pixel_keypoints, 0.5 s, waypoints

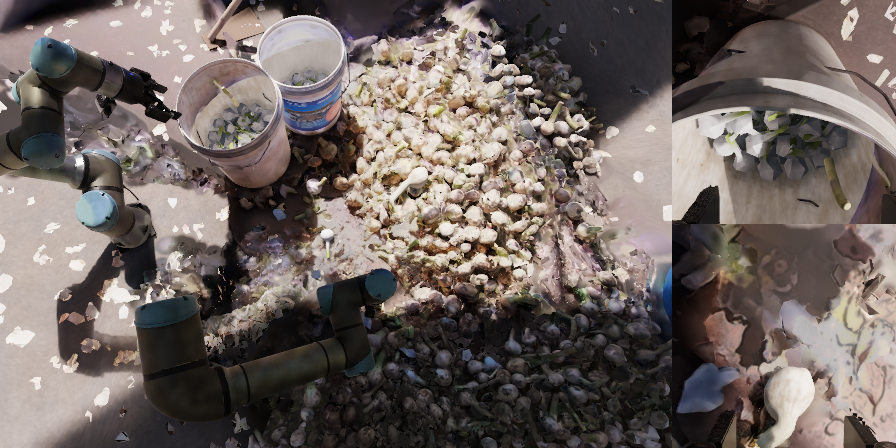R 108 228 1222, 0 27 96, 16 -95 26, 62. L -443 -327 1049, 42 1 91, -49 -83 24, 88. Camera 1352, 0 -26 -96

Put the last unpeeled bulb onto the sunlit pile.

R535605577531626572533594569
